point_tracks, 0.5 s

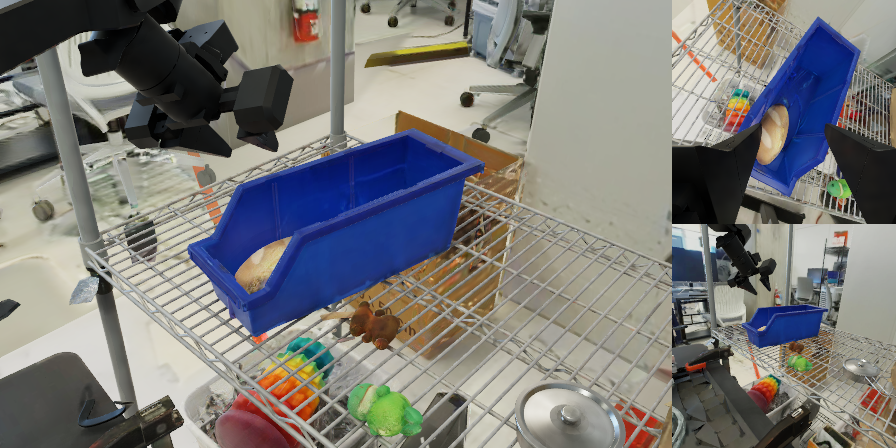R -97 -84 695, 47 42 78, 87 -4 -50, 60. Camera 509, 0 -84 -54
0: (172.5, 80.9, 0.601)
1: (218.1, 150.2, 0.715)
2: (276.8, 142.6, 0.675)

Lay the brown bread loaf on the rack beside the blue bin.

0: (184.2, 126.1, 0.625)
1: (223.0, 188.8, 0.738)
2: (268.6, 209.6, 0.688)
